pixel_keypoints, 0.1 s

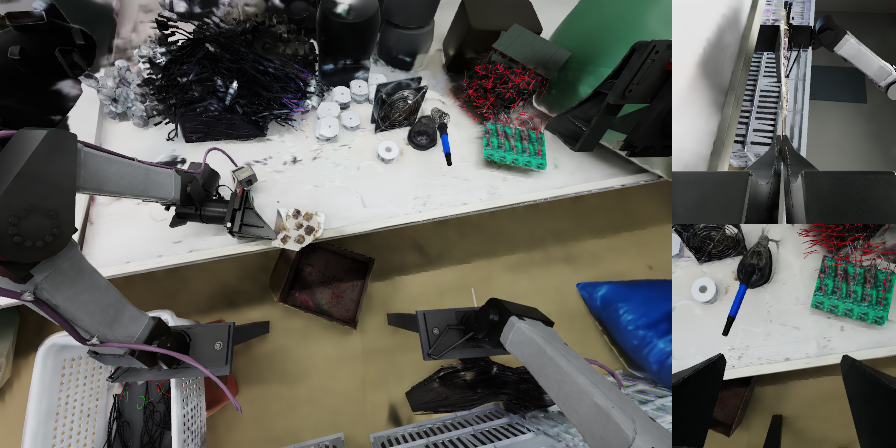R 334 -136 315, -5 -62 78, 100 -3 4, 87. L -141 20 525, 99 11 10, 13 -32 -94, 0. Camera 551, 2 -33 -94

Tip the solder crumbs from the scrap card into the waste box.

R860402499 L387499485443512491444515480
